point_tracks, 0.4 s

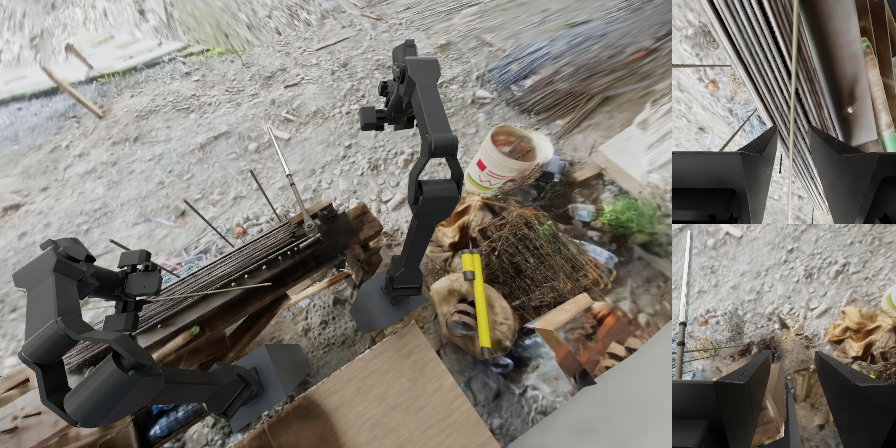R 155 -282 731, -4 6 100, 100 -8 4, 39. L -478 183 629, 0 44 90, 14 89 -43, 28. Camera 747, 1 -44 -90
0: (400.3, 107.0, 0.612)
1: (378.3, 129.4, 0.730)
2: (397.9, 128.1, 0.733)
10: (110.2, 285.5, 0.521)
11: (147.0, 305.2, 0.619)
12: (150.5, 286.2, 0.639)

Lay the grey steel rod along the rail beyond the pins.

0: (400.2, 107.0, 0.612)
1: (378.3, 129.4, 0.730)
2: (397.9, 128.1, 0.733)
10: (122.4, 289.2, 0.552)
11: (155.7, 307.1, 0.650)
12: (158.6, 289.8, 0.669)
